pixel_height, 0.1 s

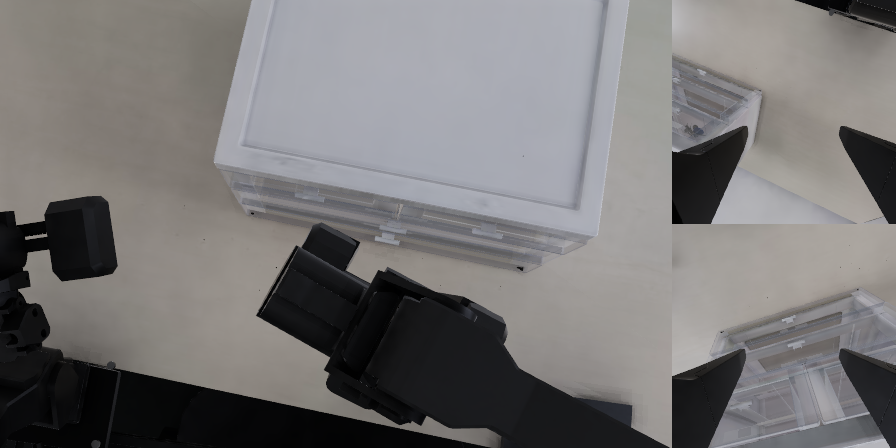R 55 689 81, 5 92 40, -88 -14 45, 86. L -247 647 110, 26 94 24, -95 29 -8, 86. Camera 869, 0 98 19, 100 0 0

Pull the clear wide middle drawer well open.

R390279173498493495500 L060241223
